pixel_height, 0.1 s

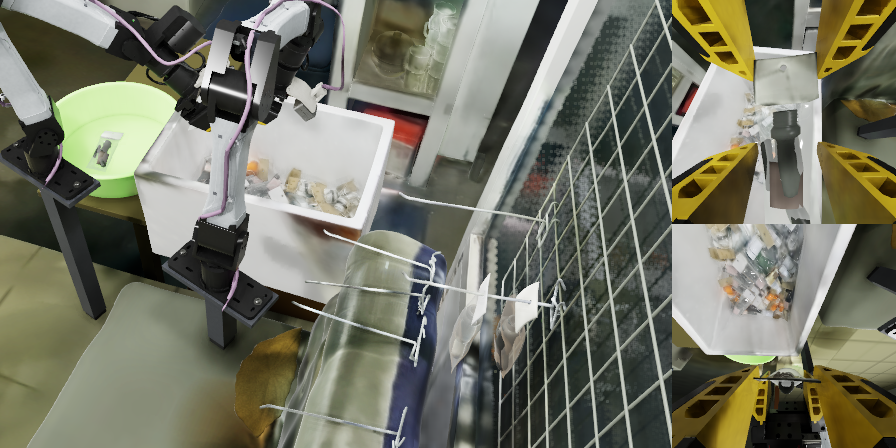R -57 813 974, -34 94 2, -11 -1 -99, 54. L -132 842 982, 73 68 -9, -11 -1 -99, 58. Camera 1300, 9 76 64, 99 -12 0

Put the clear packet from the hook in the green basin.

R260109487500500500494 L223116456500500500489
